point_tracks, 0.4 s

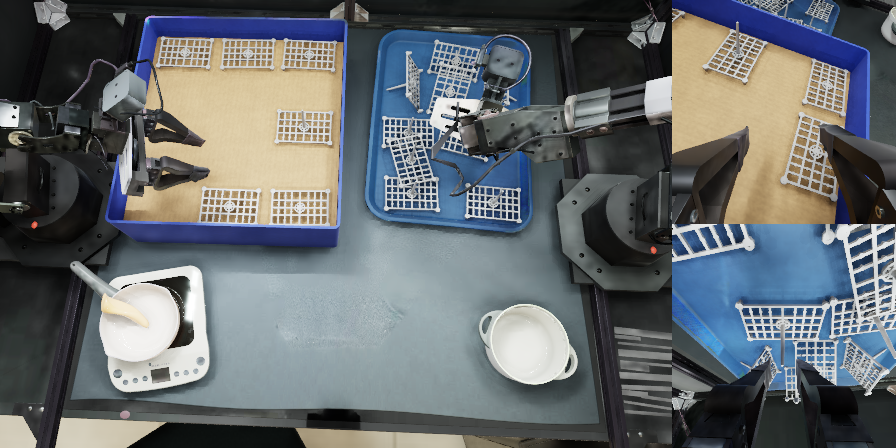R 233 -173 845, 17 -27 95, -96 -27 9, 22. L -203 -101 734, 82 10 56, 23 84 -49, 53. Camera 813, 0 -32 -95
0: (480.0, 128.7, 0.731)
1: (484.5, 125.7, 0.843)
2: (460.0, 119.6, 0.847)
10: (112.2, 140.3, 0.667)
11: (201.5, 175.4, 0.716)
12: (196.7, 137.8, 0.752)

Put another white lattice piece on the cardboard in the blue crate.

0: (475.1, 136.9, 0.753)
1: (480.1, 133.0, 0.865)
2: (456.0, 127.0, 0.869)
10: (112.2, 140.3, 0.667)
11: (201.5, 175.4, 0.716)
12: (196.8, 137.7, 0.752)
